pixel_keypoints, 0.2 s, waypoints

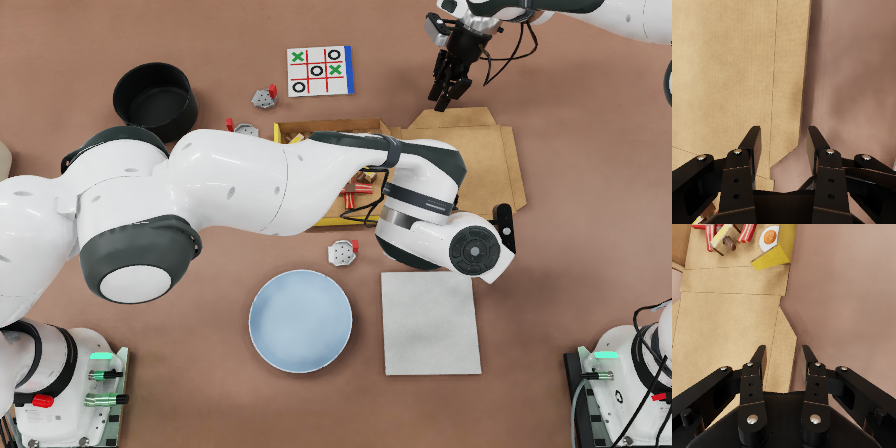R 224 -272 1156, -31 71 63, -20 -70 69, 40. L 227 3 1046, 12 -9 99, 11 99 8, 40. Camera 1032, -1 -36 -93

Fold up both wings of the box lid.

R625248508604332508595310507 L618515510613524509610485509
